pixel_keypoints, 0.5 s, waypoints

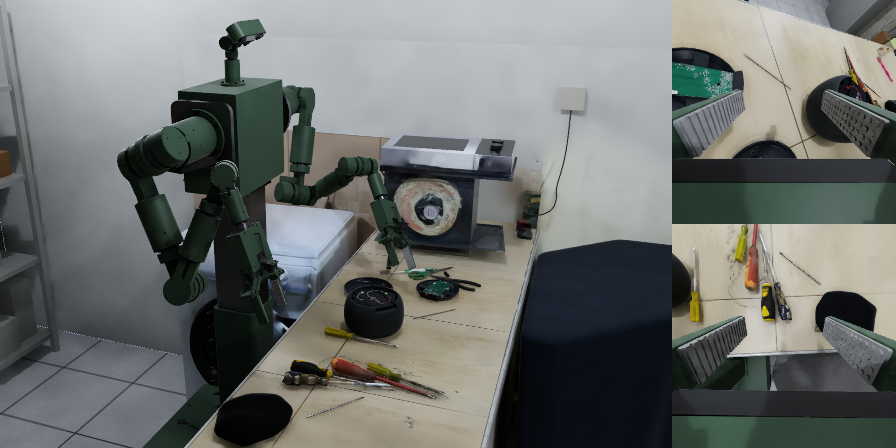R -143 211 1591, 32 93 18, -39 30 -87, 85. L 201 127 2005, 27 89 -36, -57 -15 -80, 85. Camera 920, 0 -94 -34

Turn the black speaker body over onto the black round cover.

R428585499463639491442668491 L556510500559562500577567500
